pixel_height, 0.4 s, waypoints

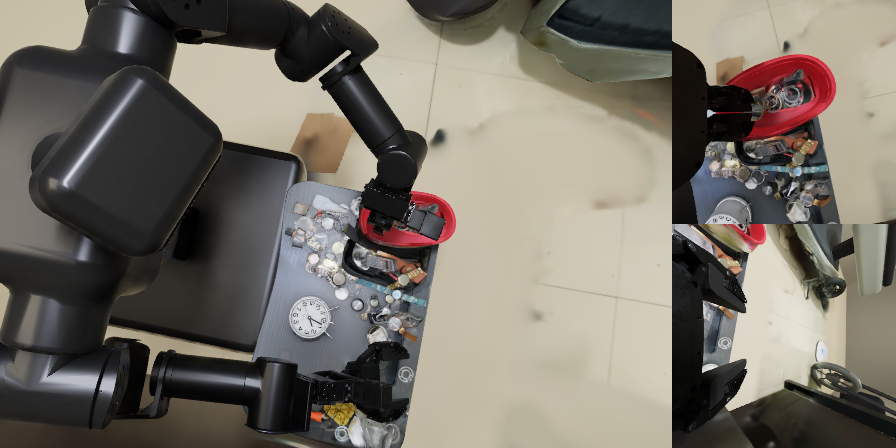R 156 1098 -186, 81 58 -2, -3 1 -100, 82. L 109 1195 171, 6 100 -2, -40 1 -92, 2. Camera 1277, -1 99 14, 100 1 0

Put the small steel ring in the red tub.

L384221083500500500528
